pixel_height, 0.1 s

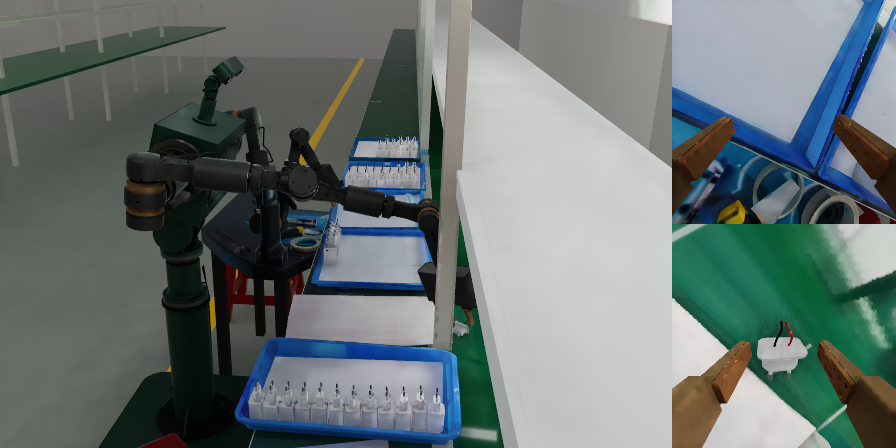R 309 805 1517, 34 94 7, 69 -20 -70, 48. L 8 755 2279, 50 86 -2, 42 -27 -87, 72. Camera 836, 0 34 94, 100 0 0

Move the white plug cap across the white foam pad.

R461320030500500500500 L338204080500500500500
